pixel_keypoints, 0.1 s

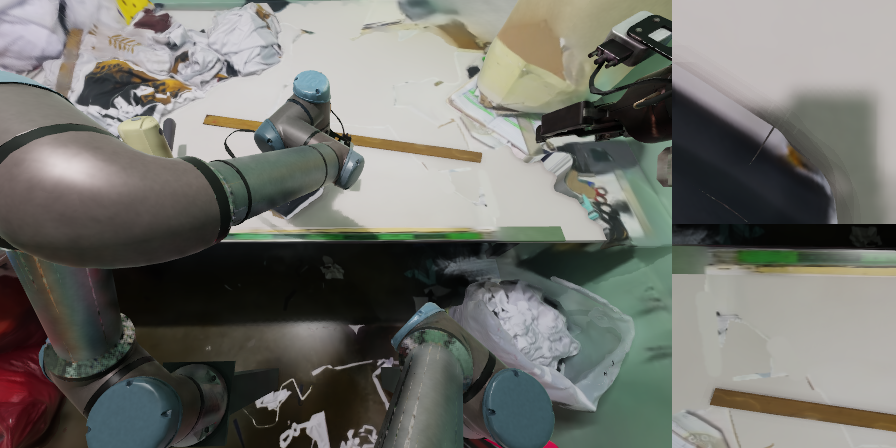R 347 -135 442, -3 -6 100, -100 1 -3, 87. L -57 -152 879, -2 42 91, 64 -69 34, 10. Camera 771, 2 -42 -91

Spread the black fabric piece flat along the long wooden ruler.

R817327499765367500693367499 L510381506510418504507424507
